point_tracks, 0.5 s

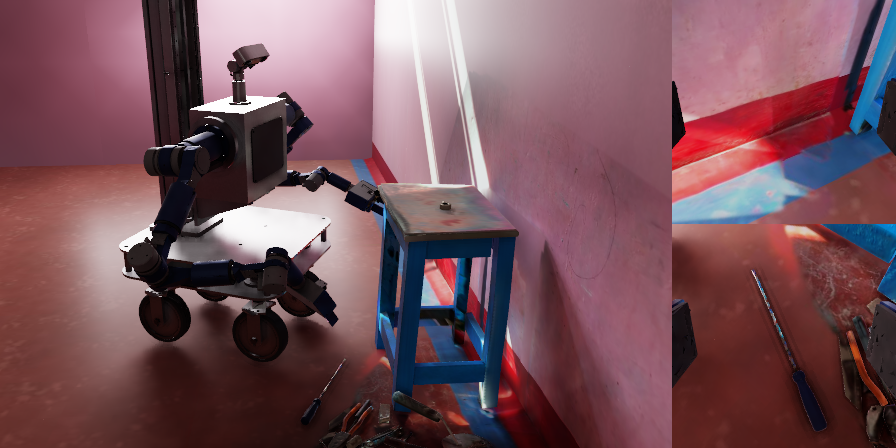R -37 235 1715, 32 54 78, 71 40 -57, 75. L 211 -42 2317, 86 47 -17, -35 31 -88, 86. Camera 567, 0 -94 -34
0: (305.9, 292.2, 1.622)
1: (309.9, 304.2, 1.742)
2: (335.0, 321.6, 1.688)
10: (365.6, 196.6, 2.338)
11: (390.7, 216.8, 2.270)
12: (398.7, 208.0, 2.364)

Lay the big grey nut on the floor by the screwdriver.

0: (311.1, 245.0, 1.592)
1: (325.1, 254.3, 1.713)
2: (344.9, 275.1, 1.650)
10: (365.5, 196.7, 2.338)
11: (390.6, 216.8, 2.271)
12: (398.6, 208.0, 2.364)
